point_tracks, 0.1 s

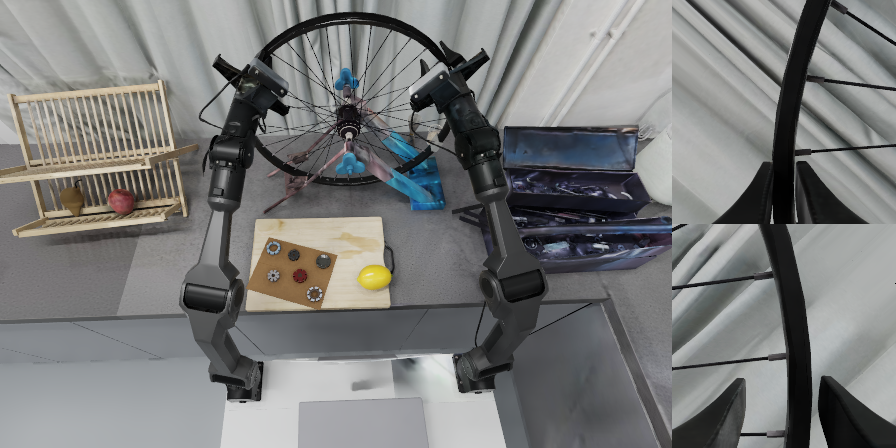R 199 -340 706, -25 -90 36, 69 -42 -59, 41. L -145 -328 696, 17 -92 35, 70 37 61, 11. Camera 904, -2 -51 -86
0: (456.1, 102.1, 0.663)
1: (421.6, 66.6, 0.724)
2: (447.5, 45.1, 0.687)
10: (247.2, 107.7, 0.654)
11: (269.4, 64.5, 0.706)
12: (256.7, 54.4, 0.687)

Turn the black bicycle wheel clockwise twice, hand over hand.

0: (458.2, 101.8, 0.658)
1: (424.1, 65.3, 0.719)
2: (450.7, 43.5, 0.681)
10: (246.7, 107.8, 0.656)
11: (266.5, 62.7, 0.704)
12: (258.1, 56.3, 0.692)
